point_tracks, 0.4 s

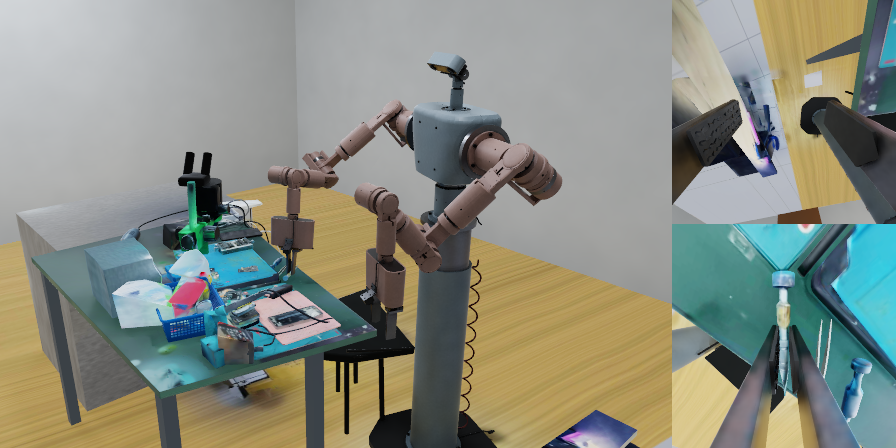R -156 160 2043, -5 98 20, -95 -11 28, 8. L 119 256 1497, 0 94 35, -34 -33 88, 82. Camera 873, 0 -94 -34
0: (292.2, 236.5, 2.019)
1: (294.7, 270.9, 2.039)
2: (287.1, 269.8, 2.047)
10: (384.5, 282.5, 1.455)
11: (374.8, 315.8, 1.542)
12: (391.5, 335.2, 1.452)

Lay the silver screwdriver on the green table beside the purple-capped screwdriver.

0: (292.3, 237.1, 2.020)
1: (296.7, 271.7, 2.038)
2: (285.5, 270.2, 2.050)
10: (384.5, 282.5, 1.455)
11: (374.8, 315.8, 1.542)
12: (391.5, 335.3, 1.452)
